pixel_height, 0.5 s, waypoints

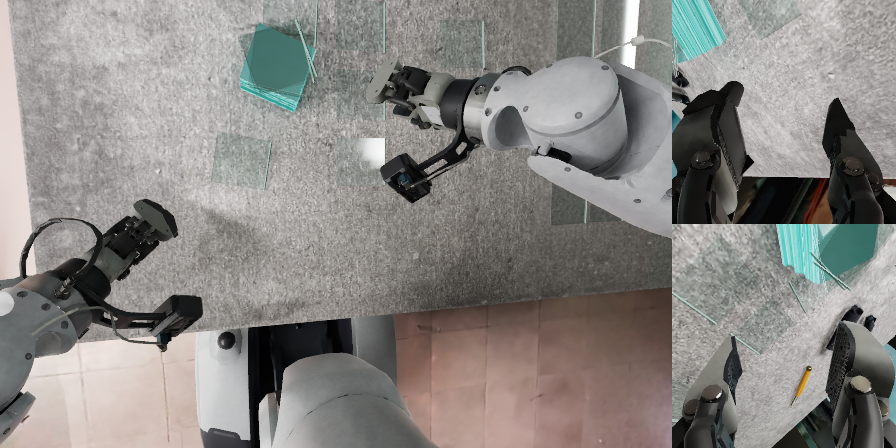R 183 514 121, -45 86 25, -75 -52 42, 58. L -139 546 -60, 40 82 41, -58 57 -58, 47. Camera 711, 21 97 -11, 98 -21 0

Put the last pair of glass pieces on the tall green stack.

R388096196500500499502 L152227165500500500501
